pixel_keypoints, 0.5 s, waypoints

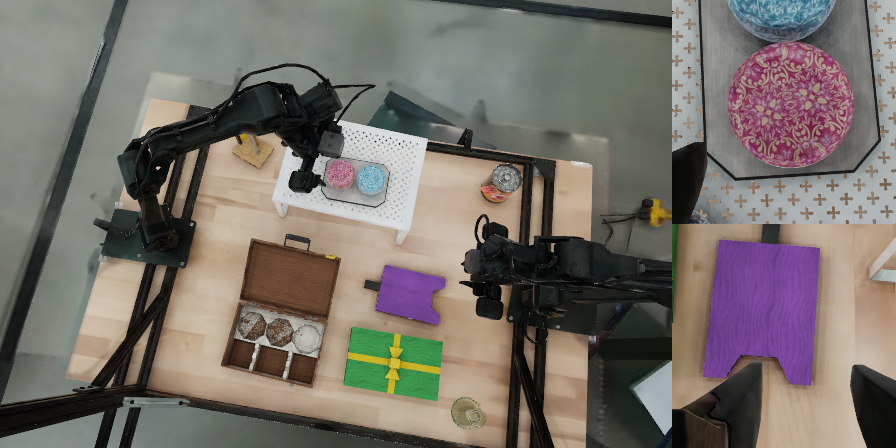R 268 101 937, -46 17 87, 17 -95 27, 34. L -20 -125 984, 42 36 83, -27 93 -26, 79. Camera 1147, 0 -27 -96

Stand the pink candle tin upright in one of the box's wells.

R676567500628595499630553501 L465367505484443504498378505
